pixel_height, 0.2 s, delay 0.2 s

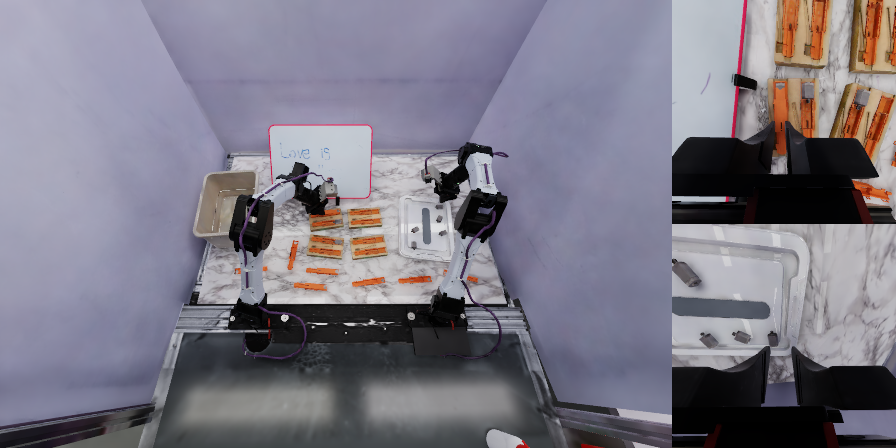R 421 872 626, -37 93 7, 5 -5 100, 35. L -54 911 582, 70 71 8, 14 -2 -99, 18. Camera 957, 0 87 49, 100 0 0

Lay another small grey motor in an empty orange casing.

R438205042492493501501 L321216020495498508482
